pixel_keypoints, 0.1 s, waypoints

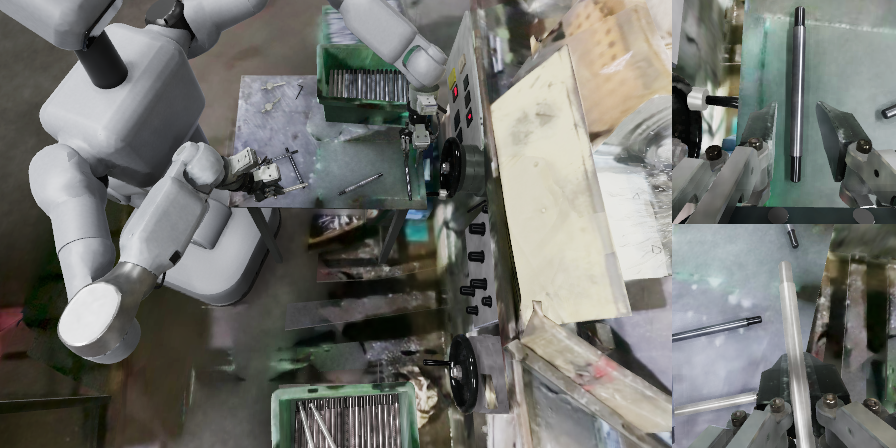R -149 -91 1096, 46 10 88, 32 91 -27, 12. L 225 -178 1190, 2 72 70, -100 5 -2, 27. Camera 1113, 0 -35 -94

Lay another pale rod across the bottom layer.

R417417547443425542445433546 L580358500565412500584411500
